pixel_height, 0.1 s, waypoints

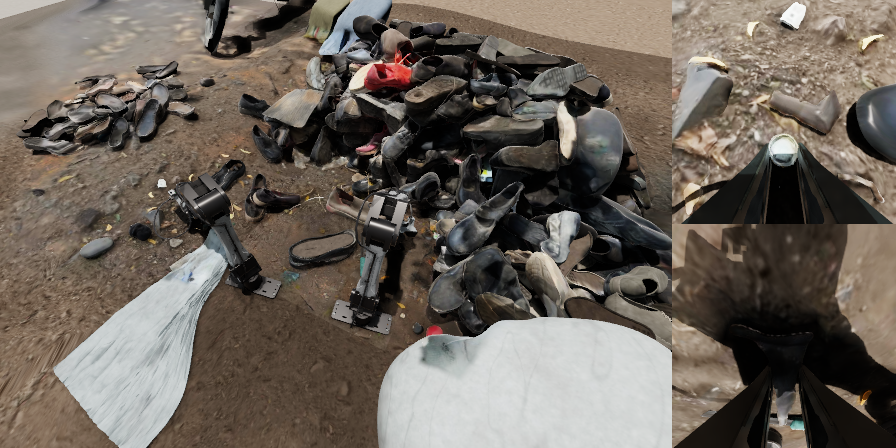R 209 991 694, 2 100 -9, 32 -10 -94, 30. L -627 955 845, -60 64 48, 62 0 79, 30. Camera 1008, 0 78 63, 100 0 0

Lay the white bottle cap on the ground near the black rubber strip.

R386245060502500499490 L191206090498501498489
